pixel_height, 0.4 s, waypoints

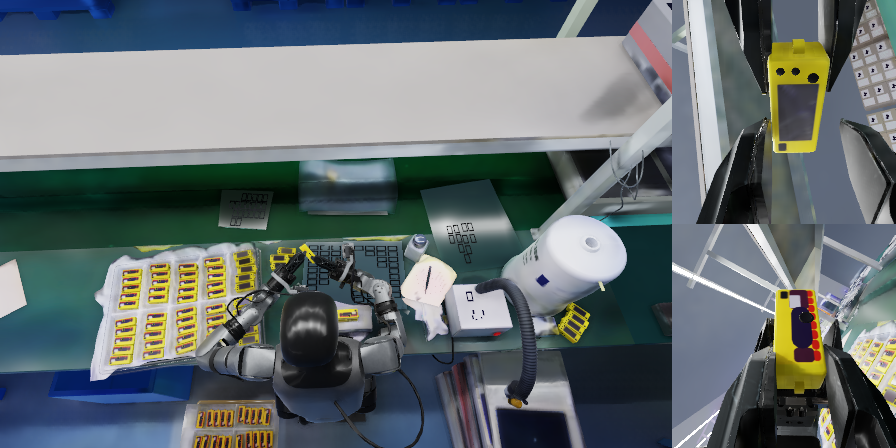R -68 991 440, -88 -35 31, -17 87 47, 25. L -100 984 450, 64 -23 73, -20 87 45, 38. Camera 1176, 0 87 49, 100 0 0

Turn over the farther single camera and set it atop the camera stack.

R323266178521493482475 L296263167497514534491
